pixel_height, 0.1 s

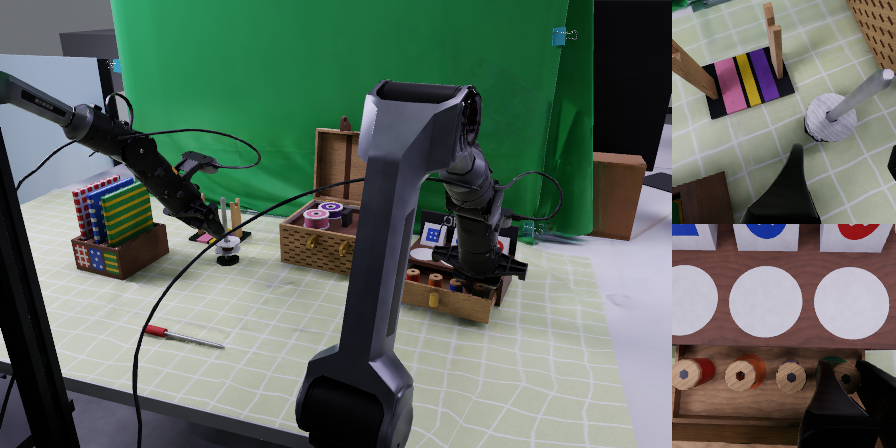R 237 446 778, 22 88 42, 89 0 -46, 22. L -245 400 929, 37 82 43, 75 1 -66, 65. Camera 490, 0 39 92, 100 0 0

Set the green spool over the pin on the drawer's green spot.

R480287044500500500515 L206226090500500500501
